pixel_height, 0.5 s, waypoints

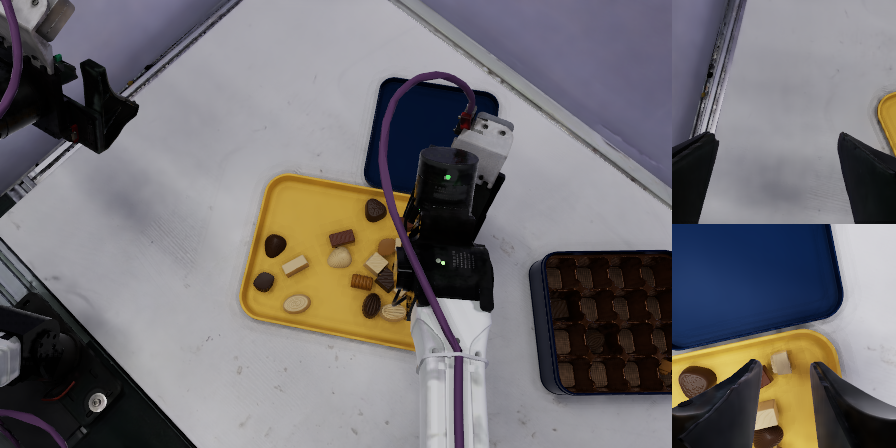R 136 682 232, 30 70 65, 91 -1 -41, 34. L -282 539 324, 44 51 73, 86 0 -52, 86. Camera 762, -2 96 28, 100 2 0

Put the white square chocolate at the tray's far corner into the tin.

R441206056498502501499 L099087223500500500500
